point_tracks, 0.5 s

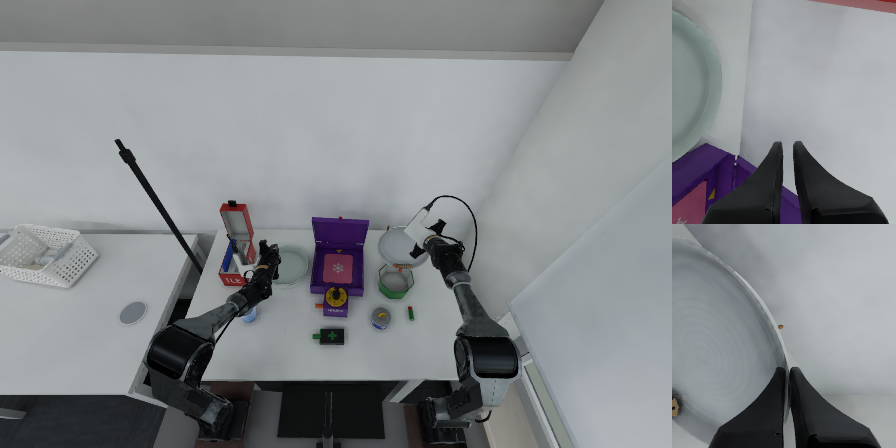R 287 33 901, 3 -22 97, 61 -77 -19, 2. L -211 84 925, 3 -46 89, -20 -87 -44, 7. Camera 934, 2 -66 -75
0: (432.9, 244.3, 0.784)
1: (419.3, 236.3, 0.903)
2: (423.6, 231.3, 0.899)
10: (265.5, 269.4, 0.819)
11: (273.5, 245.0, 0.919)
12: (275.8, 251.4, 0.931)

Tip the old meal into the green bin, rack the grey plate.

0: (425.8, 279.2, 0.751)
1: (412.1, 250.1, 0.846)
2: (414.9, 245.7, 0.834)
10: (265.5, 269.5, 0.819)
11: (273.5, 245.1, 0.919)
12: (275.8, 251.4, 0.931)
